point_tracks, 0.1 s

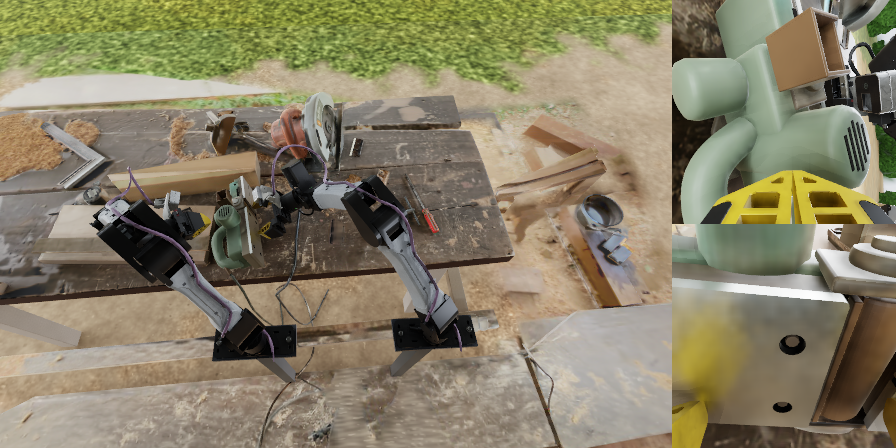R -227 -16 1034, -88 43 21, -28 -82 50, 89. L -352 -5 947, 73 -23 64, 50 -45 -74, 0. Camera 935, -1 -50 -87
0: (293.9, 200.8, 1.009)
1: (262.4, 234.1, 1.007)
2: (256.2, 204.0, 1.062)
10: (159.3, 232.8, 0.870)
11: (207.0, 220.3, 0.940)
12: (205.3, 223.7, 0.955)

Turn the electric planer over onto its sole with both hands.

0: (295.3, 203.9, 0.998)
1: (262.9, 236.9, 0.998)
2: (257.3, 206.1, 1.052)
10: (167.8, 228.9, 0.857)
11: (216.4, 220.4, 0.928)
12: (214.1, 223.9, 0.943)
